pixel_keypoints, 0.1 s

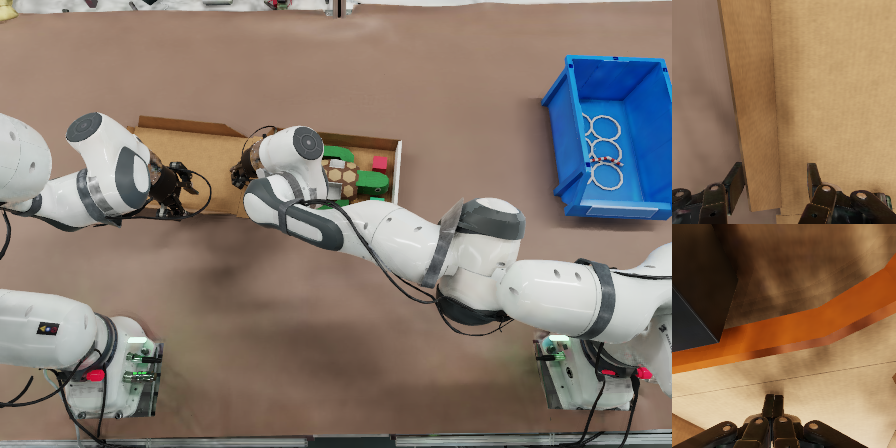R -263 -140 1143, -59 5 80, -38 87 -33, 1. L -355 -52 1075, 25 31 92, 12 -95 29, 53. Camera 1036, 0 -36 -93

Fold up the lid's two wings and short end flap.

R422413508404422508402428510 L322423523361441512354476509
